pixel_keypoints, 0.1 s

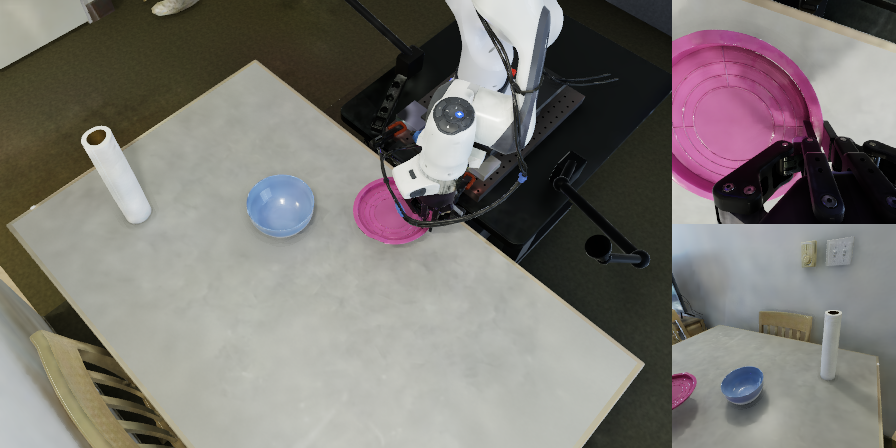R 199 -2 1286, 2 53 85, 88 40 -27, 11. Camera 1189, 0 -52 -86

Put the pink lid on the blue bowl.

R592426478581473479589479481
